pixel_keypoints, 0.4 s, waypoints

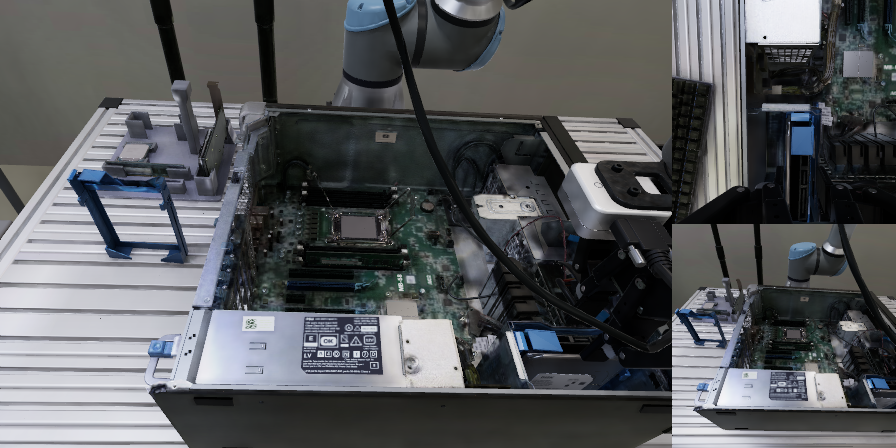R 216 93 349, -5 69 72, 1 -72 69, 32. Camera 482, 5 -69 -72

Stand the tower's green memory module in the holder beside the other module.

R858497455775687470750611464
